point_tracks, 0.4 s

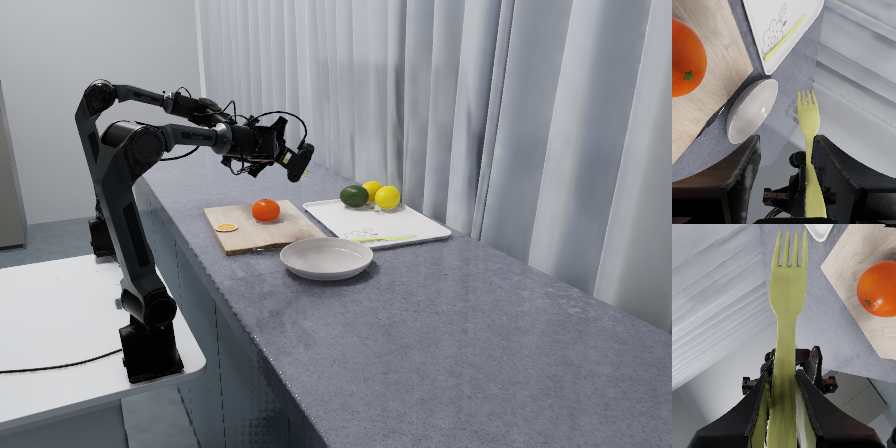R -151 -170 1296, -5 -4 100, -49 87 1, 17. L -189 -170 1396, 75 56 -34, 56 -82 -12, 40. Camera 480, 0 -94 -33
0: (266.7, 145.2, 1.177)
1: (274.6, 143.5, 1.296)
2: (266.7, 157.4, 1.297)
10: (227.0, 131.6, 1.437)
11: (266.6, 145.9, 1.392)
12: (253.5, 166.0, 1.399)

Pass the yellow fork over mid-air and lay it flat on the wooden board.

0: (265.9, 143.8, 1.180)
1: (271.2, 143.7, 1.299)
2: (266.7, 151.0, 1.300)
10: (227.9, 125.1, 1.423)
11: (265.8, 134.9, 1.365)
12: (252.9, 155.7, 1.369)
